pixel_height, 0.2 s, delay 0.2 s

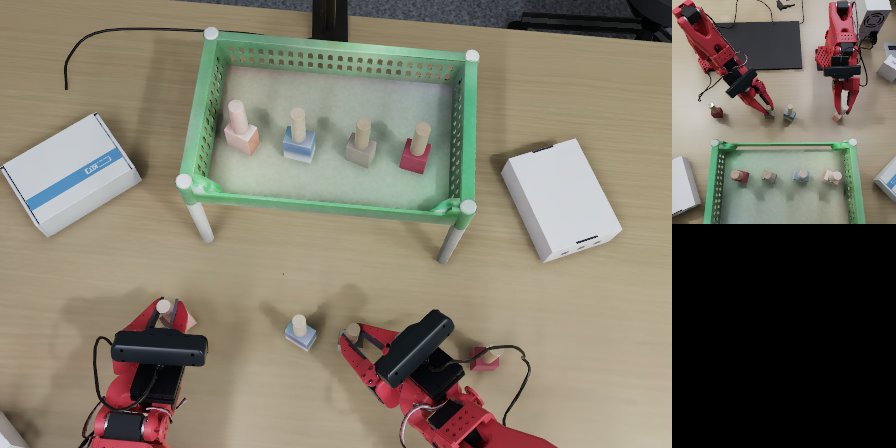R 31 777 164, -56 54 63, 72 -7 69, 14. L -164 762 195, 6 52 85, -99 -8 12, 15. Camera 831, 2 93 36, 100 -2 0

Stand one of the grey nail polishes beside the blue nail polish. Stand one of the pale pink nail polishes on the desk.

R350340055500500500518 L172309069500499500517
